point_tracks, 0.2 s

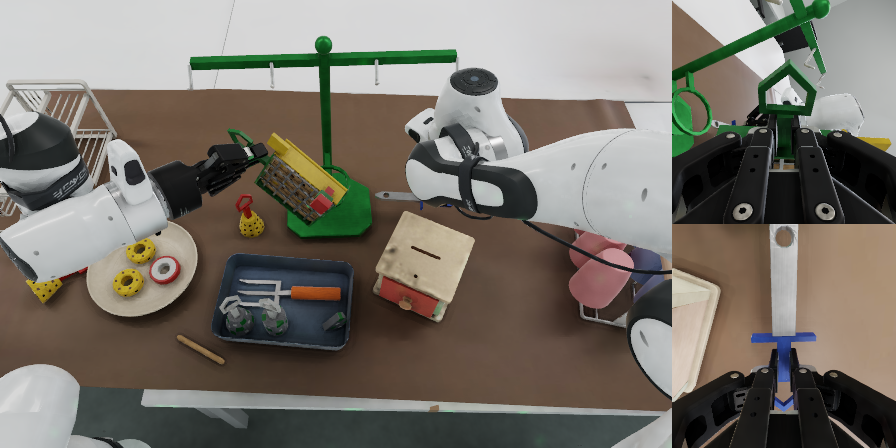R 209 -59 956, 1 45 89, 8 -89 44, 13. L -123 -110 693, 77 -44 46, 35 -31 -88, 13. Camera 856, 0 -52 -85
0: (443.7, 165.3, 0.849)
1: (432.5, 203.2, 0.949)
2: (432.2, 190.1, 0.964)
10: (186.9, 184.9, 0.638)
11: (259.7, 149.1, 0.678)
12: (255.7, 158.6, 0.707)

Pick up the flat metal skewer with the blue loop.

0: (457.8, 164.7, 0.836)
1: (444.6, 200.4, 0.940)
2: (444.3, 192.3, 0.948)
10: (201.6, 181.7, 0.634)
11: (270.8, 148.8, 0.688)
12: (266.7, 154.2, 0.706)
